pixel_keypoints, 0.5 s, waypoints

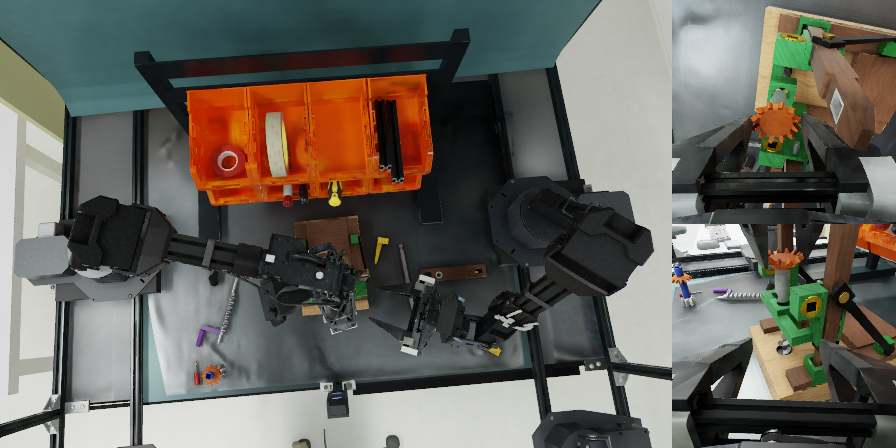R 88 160 907, -95 -24 18, 28 -93 23, 54. L -6 130 865, 0 26 97, -28 -93 25, 39. Camera 1043, 0 -22 -98

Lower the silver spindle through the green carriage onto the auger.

R603645500539649499548591501 L495589502496593496498608507
